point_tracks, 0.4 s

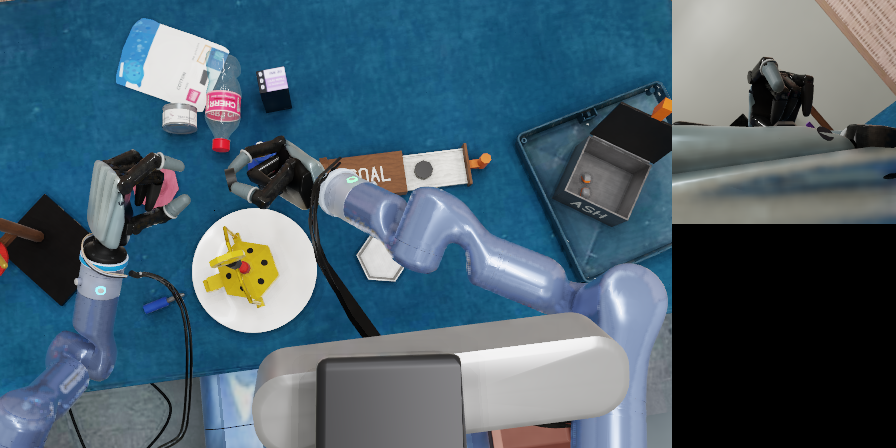R -135 -64 902, -97 7 -22, -22 -60 77, 28, tips -34 82 131, -32 133 132, -28 83 92, -42 84 79, -72 97 92. L -210 -49 879, 96 -20 19, -4 -79 -61, 40, tips 18 78 125, 15 138 128, 15 85 84, 29 85 71, 58 99 87. Camera 1121, 0 -16 -99
0: (323.0, 172.9, 0.928)
1: (239.1, 187.4, 0.883)
2: (235.4, 168.0, 0.920)
3: (-0.034, 0.082, 0.131)
4: (-0.032, 0.133, 0.132)
5: (-0.028, 0.083, 0.092)
6: (-0.042, 0.084, 0.079)
7: (-0.072, 0.097, 0.092)
10: (84.8, 204.5, 0.856)
11: (173.9, 168.6, 0.860)
12: (182.1, 205.5, 0.897)
13: (0.018, 0.078, 0.125)
14: (0.015, 0.138, 0.128)
15: (0.015, 0.085, 0.084)
16: (0.029, 0.085, 0.071)
17: (0.058, 0.099, 0.087)

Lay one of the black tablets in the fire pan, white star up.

0: (313.8, 174.5, 0.927)
1: (228.8, 181.0, 0.887)
2: (227.0, 173.0, 0.902)
3: (-0.034, 0.081, 0.131)
4: (-0.032, 0.134, 0.132)
10: (84.9, 204.6, 0.856)
11: (173.5, 166.5, 0.858)
12: (182.7, 207.6, 0.899)
13: (0.017, 0.078, 0.125)
